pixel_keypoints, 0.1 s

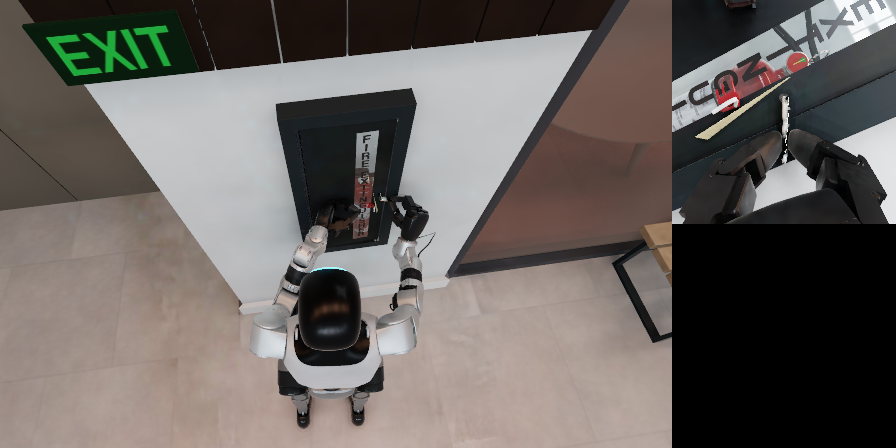R 163 -71 1144, -59 -73 34, 36 -62 -70, 4, tips -10 83 129, -9 94 125, -48 46 59. L 60 -26 1105, 99 -4 13, -10 -87 49, 0, tips -1 80 121, 1 87 128, 45 45 60. Camera 1946, -2 -48 -87

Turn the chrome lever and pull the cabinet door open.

R579515514552470503555464510t500500500i500500500 L478488501520479502521488502t500500500i500500500
